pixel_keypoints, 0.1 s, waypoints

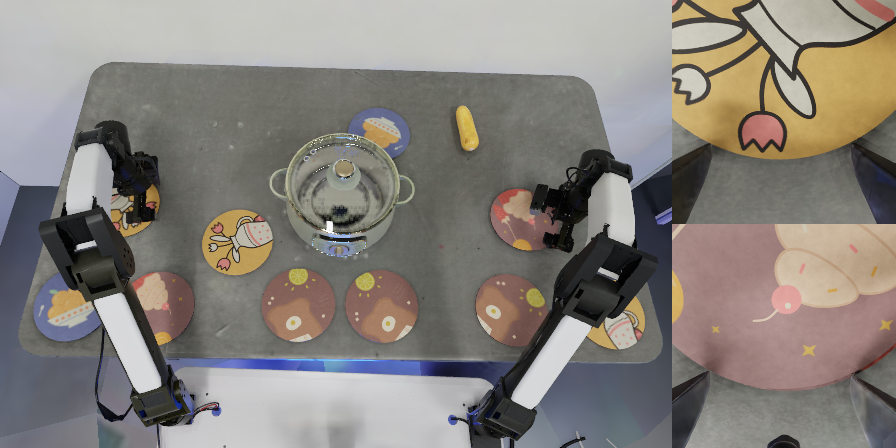R 512 13 1019, 7 43 90, 43 -82 36, 88. L -422 -54 1018, 6 37 93, -11 -92 38, 88. Camera 944, 3 -39 -92

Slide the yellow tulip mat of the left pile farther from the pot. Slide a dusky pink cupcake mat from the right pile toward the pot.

R730467506702531506714475506 L267436493296443494289506492
